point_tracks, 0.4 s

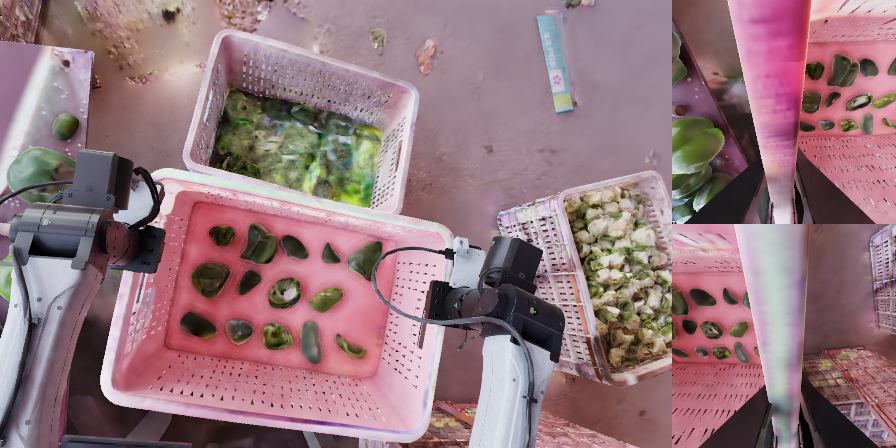R 178 136 724, -17 11 98, 97 19 14, 16. L -308 39 656, -15 12 98, 97 19 13, 16. Camera 850, 20 -18 -96
0: (471.9, 308.2, 0.607)
1: (428.6, 300.7, 0.722)
2: (448.0, 304.1, 0.727)
10: (112.0, 243.0, 0.539)
11: (152.4, 251.1, 0.659)
12: (128.8, 246.9, 0.654)

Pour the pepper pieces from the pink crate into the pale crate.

0: (498.4, 331.0, 0.509)
1: (456.4, 299.9, 0.627)
2: (468.9, 302.6, 0.629)
10: (78.0, 242.2, 0.464)
11: (132.4, 229.4, 0.583)
12: (117.9, 226.3, 0.582)
